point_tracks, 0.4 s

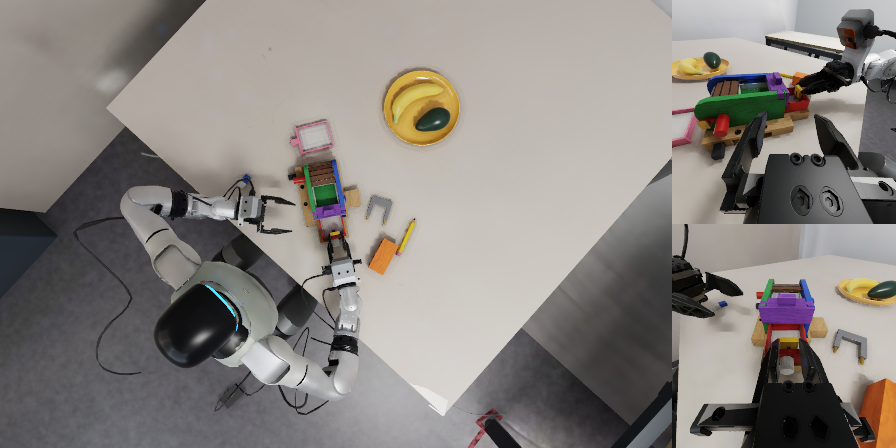R -1 32 1263, -21 -94 25, 98 -22 0, 23. L -114 -16 1244, 98 13 16, -13 99 -5, 60. Camera 1327, 0 -4 -100
0: (346.0, 283.4, 1.233)
1: (327.3, 238.8, 1.263)
2: (344.1, 235.0, 1.263)
10: (241.1, 211.0, 1.224)
11: (288.0, 233.7, 1.242)
12: (292.2, 201.5, 1.246)

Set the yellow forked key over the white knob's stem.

0: (346.0, 284.1, 1.236)
1: (331.5, 238.7, 1.268)
2: (339.2, 237.0, 1.268)
10: (241.1, 211.1, 1.224)
11: (288.0, 233.8, 1.242)
12: (292.2, 201.7, 1.246)
